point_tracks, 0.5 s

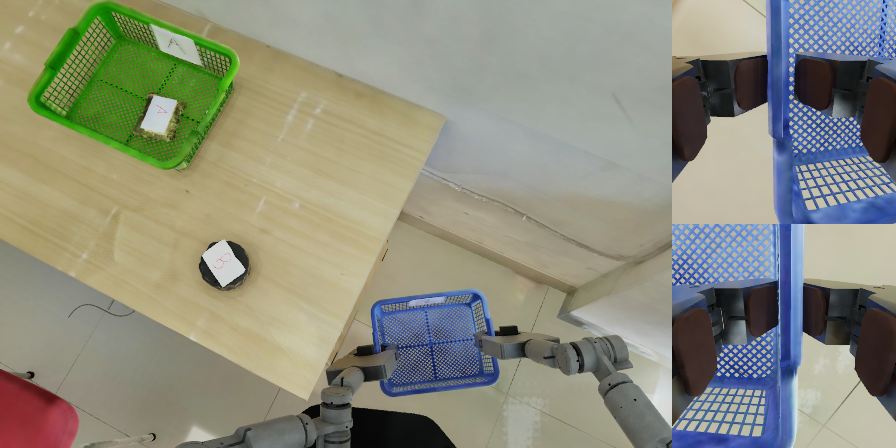R 434 322 1597, -9 10 99, 99 -3 10, 16. L 126 360 1600, 28 0 96, 95 -16 -27, 13. Camera 1712, -4 -30 -95
0: (504.3, 341.4, 1.478)
1: (481.7, 336.9, 1.595)
2: (493.8, 336.3, 1.599)
10: (371.1, 359.2, 1.485)
11: (385.6, 348.8, 1.596)
12: (374.5, 349.9, 1.605)

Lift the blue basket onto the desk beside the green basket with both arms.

0: (505.1, 340.9, 1.474)
1: (482.4, 336.6, 1.591)
2: (494.4, 335.9, 1.594)
10: (371.4, 359.9, 1.480)
11: (386.4, 349.6, 1.590)
12: (374.4, 350.8, 1.600)
